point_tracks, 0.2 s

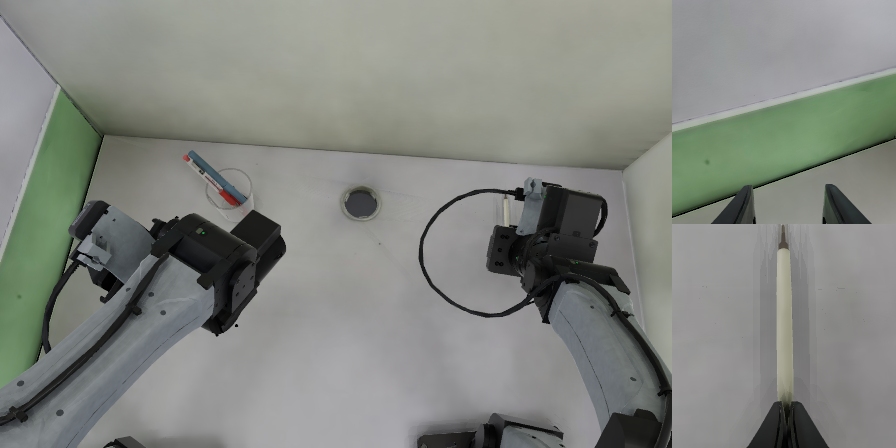R 268 28 756, 5 -16 98, 99 16 -3, 4. L -275 27 569, -87 -30 39, 43 -83 34, 30. Camera 765, 0 -37 -93
0: (537.8, 260.5, 0.638)
1: (502.6, 240.7, 0.756)
2: (518.3, 243.2, 0.756)
10: (175.2, 283.2, 0.522)
11: (110.6, 229.5, 0.577)
12: (84.7, 266.2, 0.560)

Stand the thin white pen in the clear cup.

0: (524.1, 244.5, 0.615)
1: (491.7, 228.0, 0.734)
2: (504.7, 231.7, 0.734)
10: (175.2, 283.2, 0.522)
11: (110.7, 229.3, 0.577)
12: (84.6, 266.4, 0.560)
